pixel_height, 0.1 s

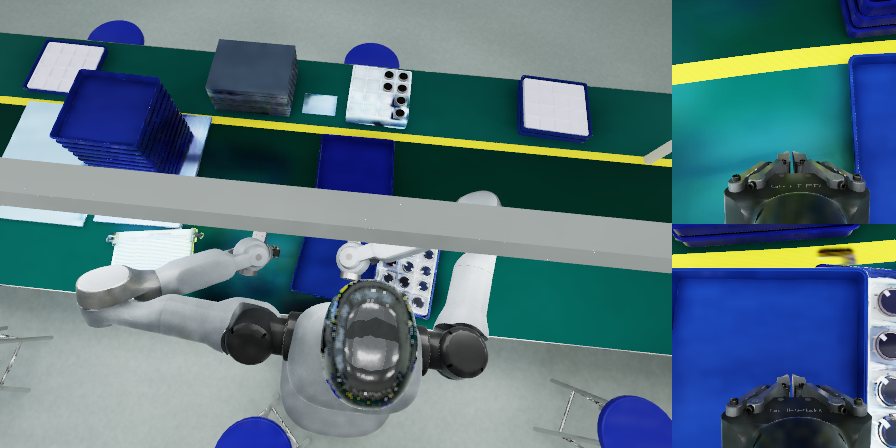R 72 1259 302, 5 98 20, 98 -1 -18, 4. L -211 1258 352, 6 94 33, 98 1 -20, 5. Camera 1329, 1 94 34, 100 -1 0

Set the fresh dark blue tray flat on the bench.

R354263080500501498520 L276249073499500498519
